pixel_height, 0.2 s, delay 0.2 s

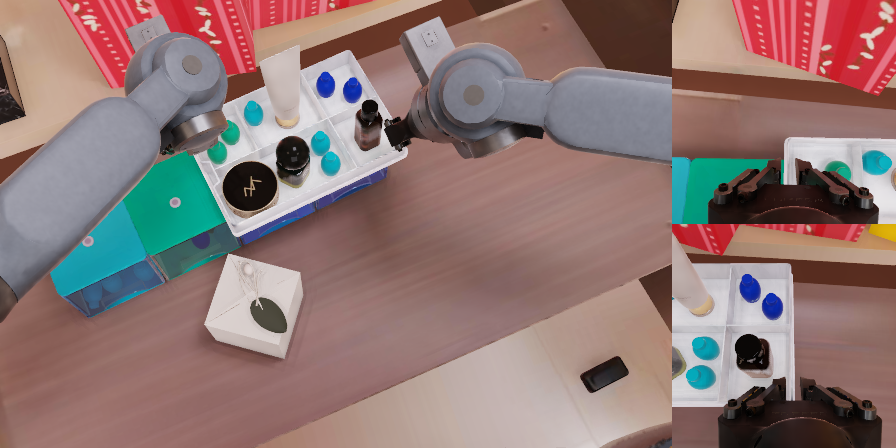R 86 900 476, -17 93 33, 89 0 45, 15. L -194 901 465, -14 95 28, 89 0 45, 16. Camera 1044, 0 93 36, 100 0 0

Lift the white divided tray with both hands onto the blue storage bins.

R407132173500500500501 L188135176501500500501
